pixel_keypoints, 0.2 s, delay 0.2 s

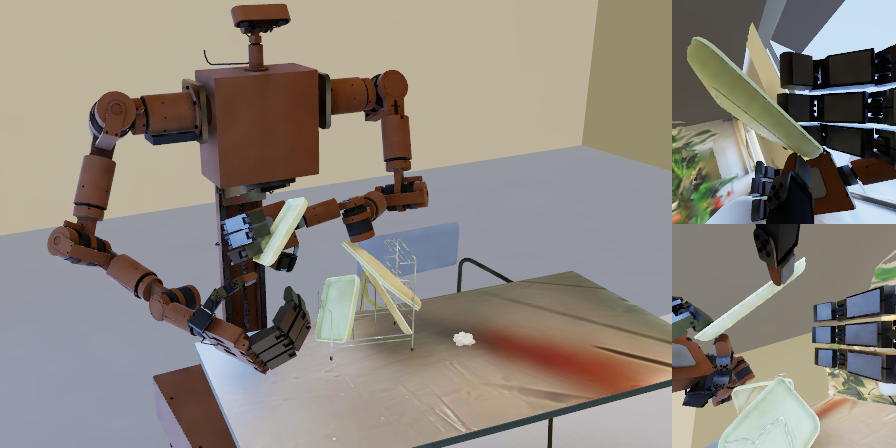R -148 134 1594, 38 -88 29, -85 -45 -28, 61, tips -133 -47 136, -161 -117 132, -139 -147 130, -116 -173 117. L -170 68 1711, 32 4 -95, -83 -47 -30, 0, tips -140 71 115, -116 87 109, -69 87 97, -46 109 83. Camera 939, 0 -94 -34

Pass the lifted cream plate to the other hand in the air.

R413643511448576509418555511t499497497i507506500m508506500r507506500 L416543502423546502431552502t500500500i500500501m499501499r500500500
